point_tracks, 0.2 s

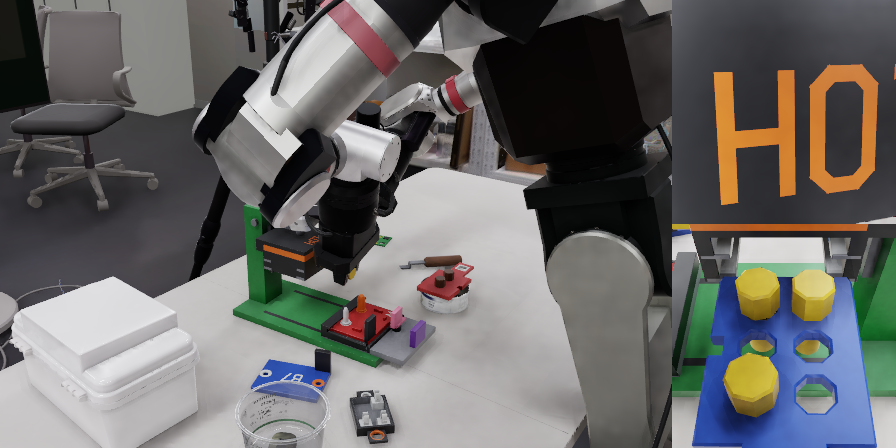R 29 -3 1222, -45 80 -40, -83 -22 51, 30. L 19 75 1052, -1 75 66, 53 -55 65, 21. Camera 590, 0 -92 -39
0: (379.1, 173.0, 1.270)
1: (363.1, 225.3, 1.209)
2: (340.4, 219.5, 1.234)
10: (349.6, 213.7, 0.973)
11: (354.1, 263.3, 1.066)
12: (340.9, 278.7, 1.039)

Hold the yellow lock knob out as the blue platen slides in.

0: (377.7, 174.1, 1.264)
1: (359.0, 226.0, 1.206)
2: (341.7, 221.6, 1.226)
10: (349.6, 213.7, 0.973)
11: (352.2, 265.5, 1.062)
12: (342.9, 276.4, 1.043)
